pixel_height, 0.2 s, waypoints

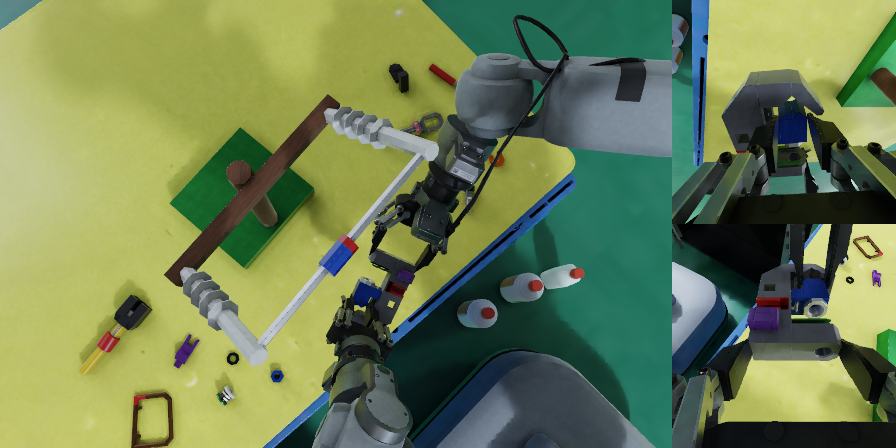R 90 793 94, -38 71 -60, -91 -18 37, 74. L 38 797 29, 5 83 56, -91 -19 36, 26. Camera 957, 0 98 19, 100 0 0

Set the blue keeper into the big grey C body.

R393261164500500500458 L361302160500500500514
